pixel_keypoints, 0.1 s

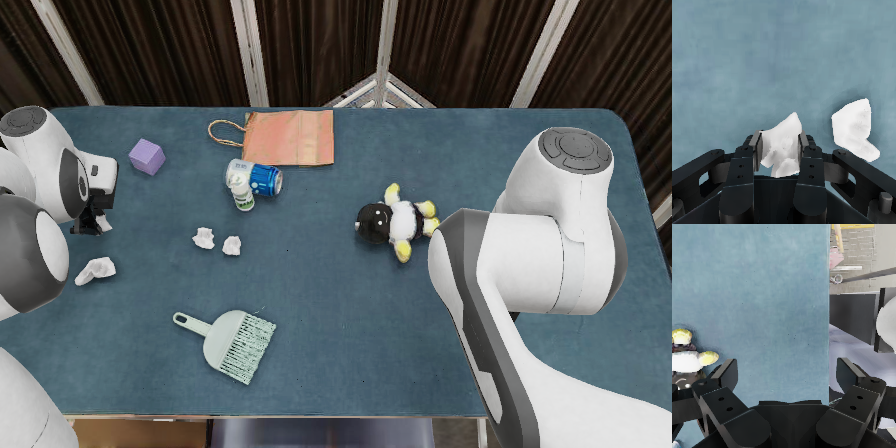R 224 91 829, -1 50 87, -5 86 -50, 85. L -480 -7 1145, -4 45 89, 3 89 -45, 30. Camera 1079, 1 -46 -89

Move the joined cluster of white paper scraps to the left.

L222446525246497528248484517
